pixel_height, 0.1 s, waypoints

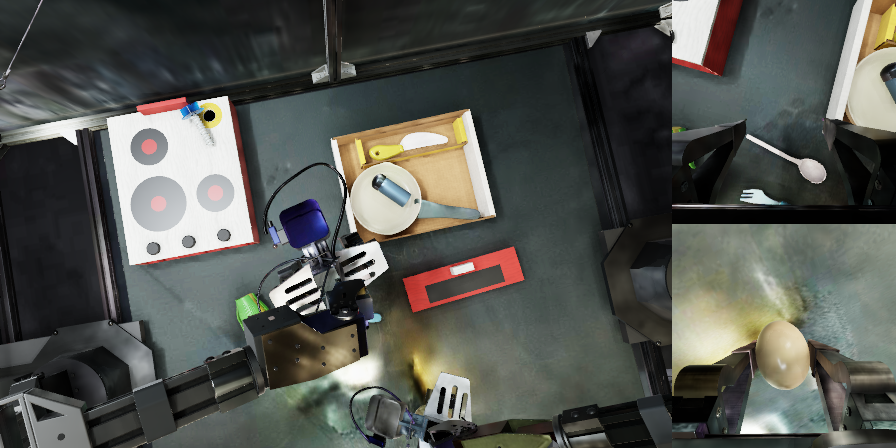R 155 739 -254, -2 99 -16, -25 -16 -96, 37. L -21 662 7, -19 91 38, 90 0 44, 63. Camera 767, 0 100 7, 100 0 0

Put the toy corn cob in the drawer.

R431423040499501503463 L321253104500500500501
